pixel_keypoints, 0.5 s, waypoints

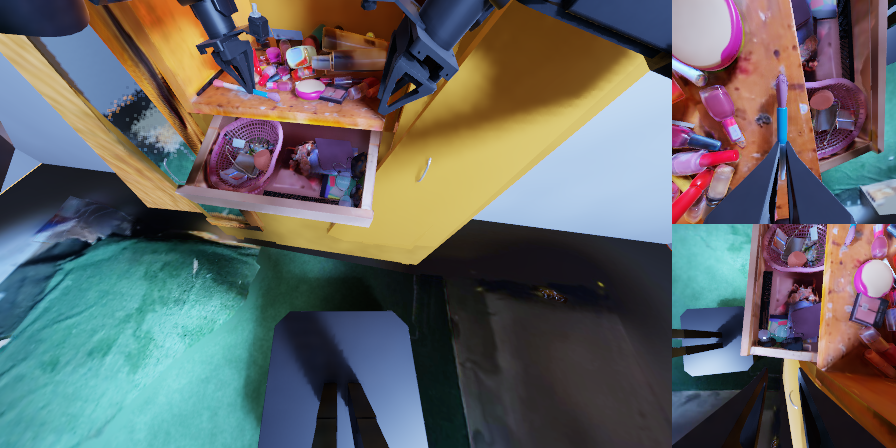R 79 -199 300, -44 34 83, 8 -91 42, 34. L -201 -318 437, 19 56 81, -38 80 -46, 7. Base. Camera 247, 0 -50 -87

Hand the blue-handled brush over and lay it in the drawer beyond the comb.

R622165500550333497549298503 L373170471410291484415285477 B500500500
